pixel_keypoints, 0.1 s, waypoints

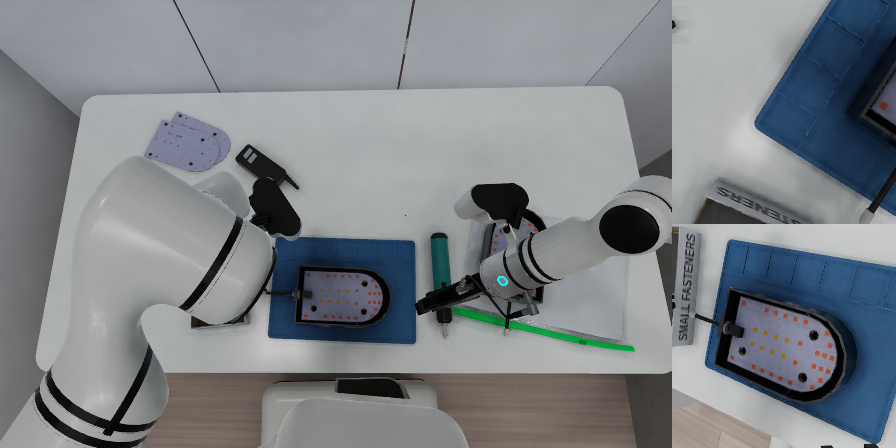R 145 127 677, -44 41 80, 85 -8 51, 22. L -149 97 778, -2 33 94, 54 80 -27, 15. Camera 852, -3 -28 -96

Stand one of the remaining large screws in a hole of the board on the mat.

R648585501582625499604617502 L410566479435590486427571484
